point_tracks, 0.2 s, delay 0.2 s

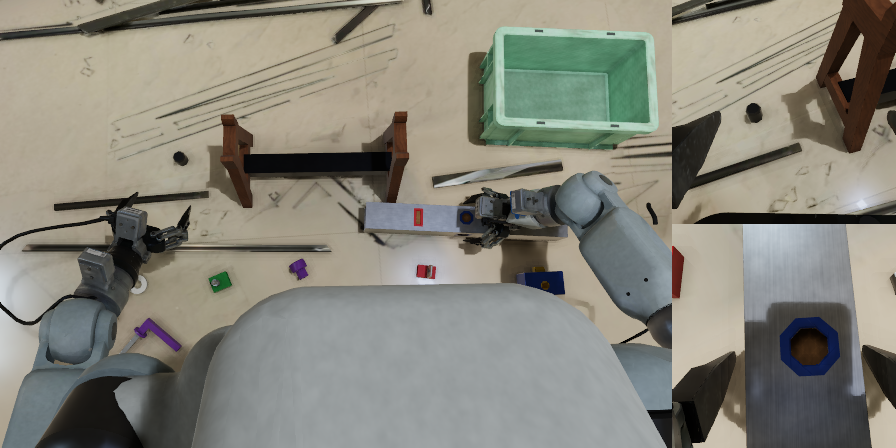R 288 -5 1173, -50 12 86, 5 -98 17, 84. L -319 -46 979, 20 -69 70, 97 24 -4, 101. Camera 1196, 0 -16 -99
0: (507.3, 214.4, 1.071)
1: (465.0, 244.9, 1.164)
2: (465.4, 199.1, 1.182)
10: (134.6, 245.8, 0.896)
11: (195.9, 207.3, 0.977)
12: (133.3, 191.6, 0.982)

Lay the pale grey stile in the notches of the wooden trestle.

0: (502.6, 215.4, 1.081)
1: (461.0, 244.5, 1.175)
2: (461.5, 200.9, 1.192)
